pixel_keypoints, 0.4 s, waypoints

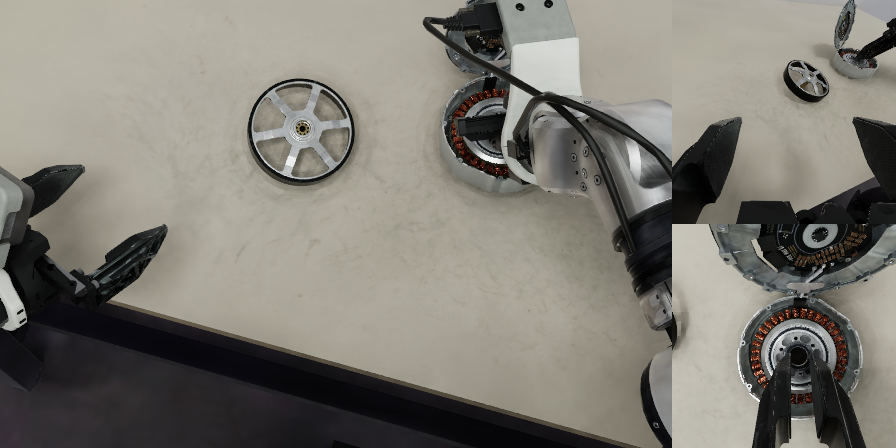R 134 -76 734, -10 -18 98, 99 -14 7, 14. L -157 -13 653, 64 -52 56, 76 51 -40, 82. Camera 681, 0 -40 -92

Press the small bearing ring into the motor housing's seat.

R722368489648353491696343491 L136620500327529500229420500
